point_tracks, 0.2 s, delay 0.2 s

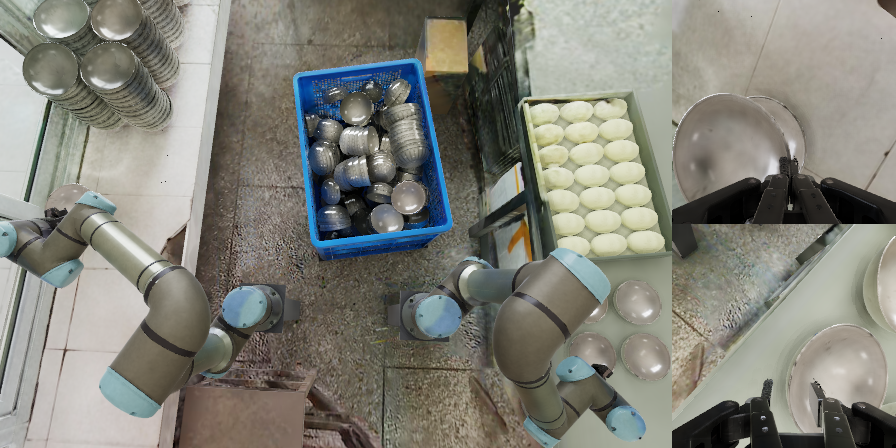R 748 455 1174, 28 -1 96, 69 -70 -21, 36. L -763 12 1117, -13 -7 99, 35 93 12, 2. Camera 1343, -2 -23 -97
0: (594.6, 389.2, 1.059)
1: (572.6, 378.1, 1.180)
2: (587.6, 366.8, 1.169)
10: (49.3, 231.8, 0.998)
11: (75.9, 231.6, 1.118)
12: (72.6, 224.5, 1.116)

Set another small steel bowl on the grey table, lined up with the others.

0: (600.8, 396.5, 1.017)
1: (577.3, 384.3, 1.138)
2: (593.0, 372.6, 1.126)
10: (41.3, 231.0, 0.978)
11: (70.8, 229.8, 1.098)
12: (67.6, 223.3, 1.096)
